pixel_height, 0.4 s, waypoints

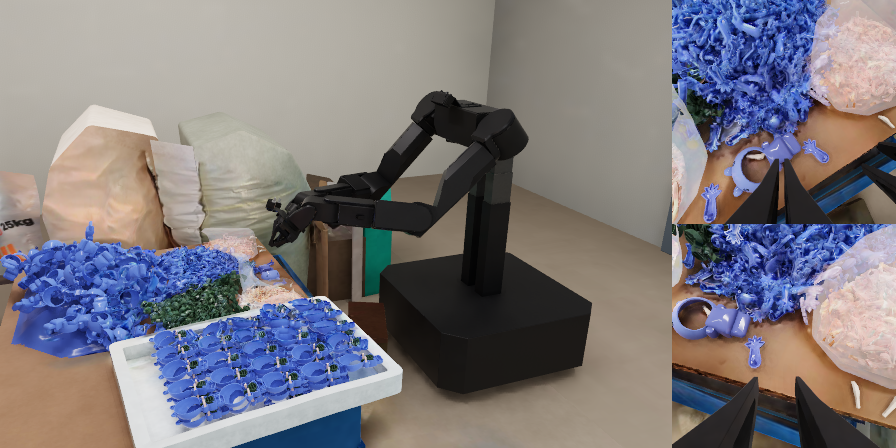R -197 723 1801, -57 67 -47, -64 0 77, 27. L -196 683 1700, -71 70 8, 9 -2 100, 4. Camera 811, 0 34 94, 100 0 0

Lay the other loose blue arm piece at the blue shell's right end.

R277237105498502503501 L271240139499500502501
